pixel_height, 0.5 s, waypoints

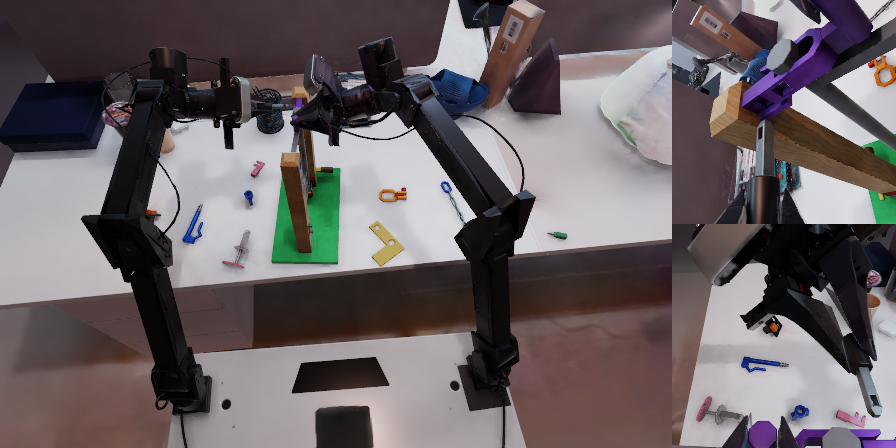R -82 533 560, -95 32 3, 3 0 100, 12. L -157 557 624, 87 37 34, -1 68 -73, 15. Camera 863, -2 85 52, 100 2 0

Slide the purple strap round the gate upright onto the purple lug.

R298114327500501500488 L264106306500500500485
